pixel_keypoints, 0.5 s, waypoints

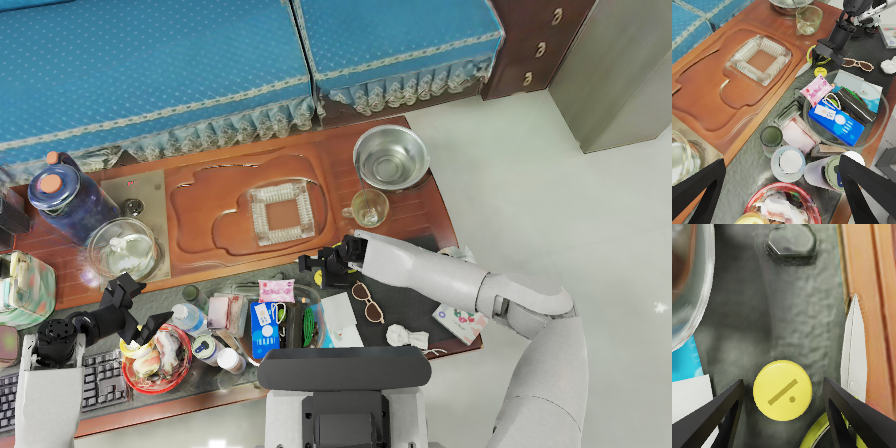R -37 146 1348, -43 41 80, -10 -91 41, 63. L -383 163 1018, 53 -21 82, 72 62 -30, 90. Camera 1307, -2 -41 -91

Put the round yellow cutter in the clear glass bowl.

R506557502488594505486563498 L268647500336641500305589500
